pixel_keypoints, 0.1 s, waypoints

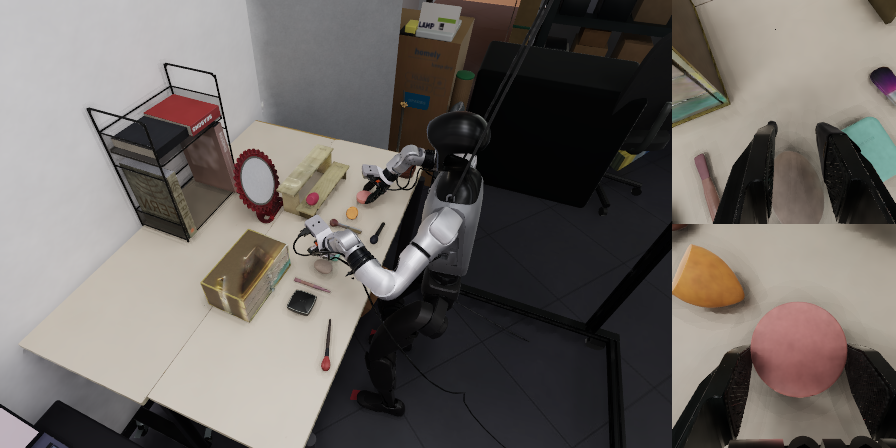R 107 -99 1429, -64 60 48, -11 -69 72, 56. L -66 75 1204, -45 13 88, 75 -48 46, 26. Camera 974, 0 -70 -71

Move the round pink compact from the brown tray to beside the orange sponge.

R550430496528469502525454491 L496532500485530501472544498
